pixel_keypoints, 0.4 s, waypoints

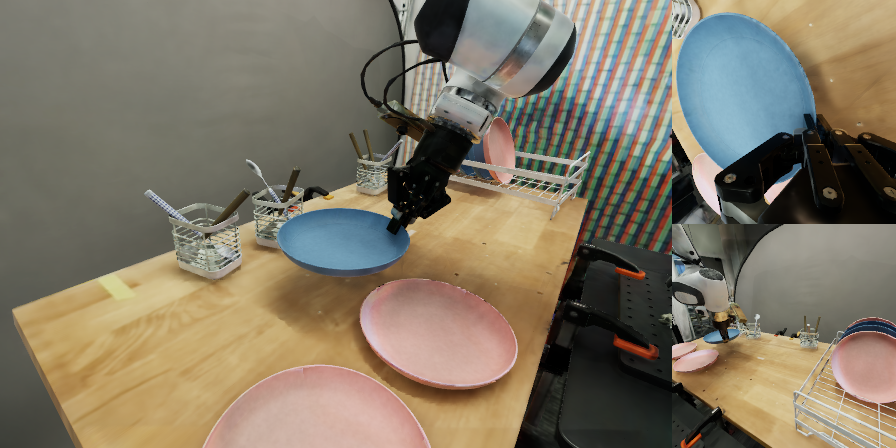R 100 4 535, -46 86 20, 79 30 53, 4. Camera 319, 3 -91 -42

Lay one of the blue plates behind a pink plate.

R560453577522540575530545569
